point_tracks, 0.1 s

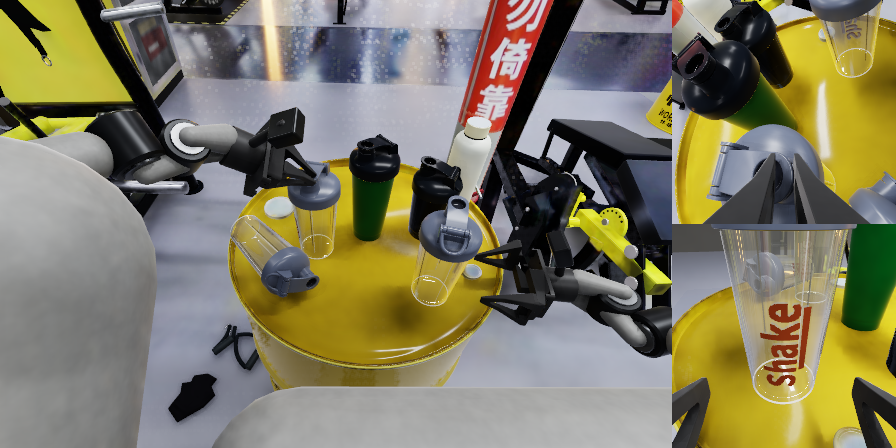R 261 94 583, -98 -7 19, 18 -70 69, 89. L -44 -75 533, 79 25 56, -4 93 -36, 11. Base. Camera 545, 1 -70 -71
0: (560.1, 284.5, 0.560)
1: (488.8, 304.7, 0.545)
2: (480.7, 254.1, 0.621)
10: (236.9, 149.2, 0.467)
11: (307.6, 186.3, 0.528)
12: (309.1, 169.1, 0.539)
base: (0.000, 0.000, 0.000)

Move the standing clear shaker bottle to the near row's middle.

0: (560.0, 284.4, 0.560)
1: (488.7, 304.7, 0.545)
2: (480.6, 253.9, 0.621)
10: (244.2, 147.1, 0.456)
11: (316.0, 183.3, 0.517)
12: (317.3, 172.1, 0.524)
